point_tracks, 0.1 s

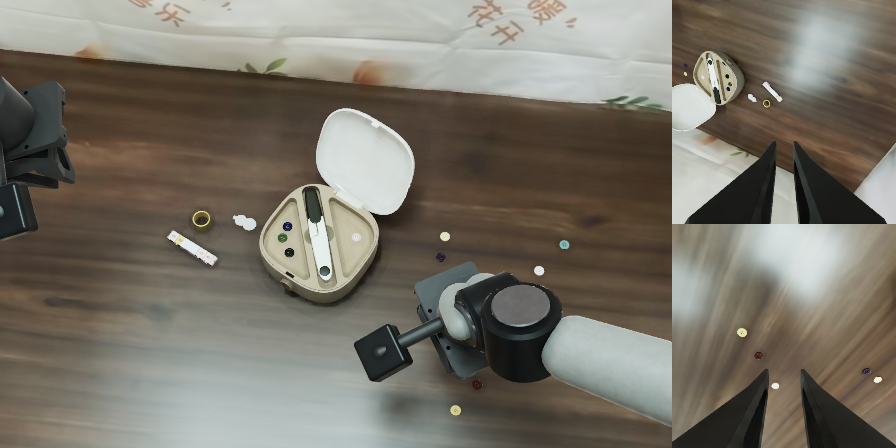R 124 125 1102, -1 39 92, -40 -84 36, 28. L -259 -46 999, 29 43 86, -95 27 19, 14. Camera 1118, 0 -42 -91
0: (469.8, 307.7, 0.992)
1: (465.9, 365.8, 1.094)
2: (445.4, 324.8, 1.111)
10: (-14.4, 108.0, 0.896)
11: (42.5, 179.7, 1.002)
12: (75.4, 169.6, 0.995)

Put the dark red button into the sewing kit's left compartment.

0: (498.4, 331.9, 0.999)
1: (493.2, 389.4, 1.100)
2: (472.6, 347.8, 1.118)
10: (-14.5, 107.9, 0.896)
11: (42.0, 179.7, 1.002)
12: (75.6, 169.3, 0.995)
